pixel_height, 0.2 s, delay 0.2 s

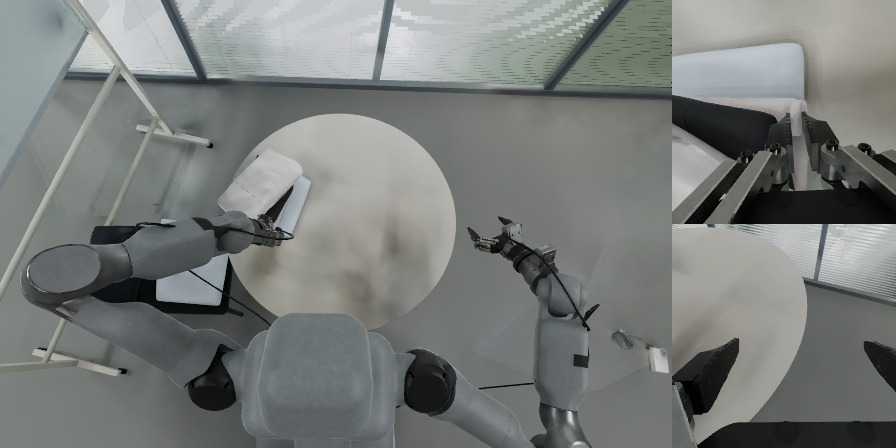R 450 1022 342, -28 58 77, 94 0 35, 100. L -197 1133 356, 11 93 34, -29 36 -89, 10. Camera 1186, 1 95 31, 100 -1 0

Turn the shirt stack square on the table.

L271229056500513500490
